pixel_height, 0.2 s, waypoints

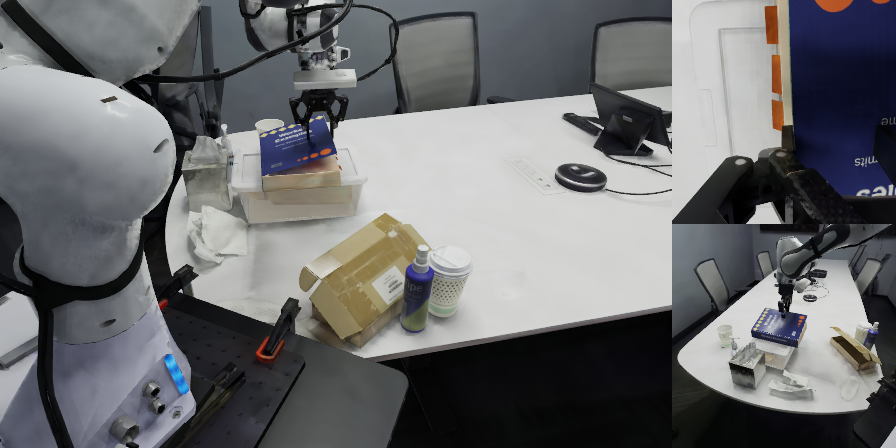R -40 469 1068, 2 100 -2, -99 2 -11, 55. Camera 674, 0 57 82, 100 0 0

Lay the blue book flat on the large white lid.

R329139189503497494501
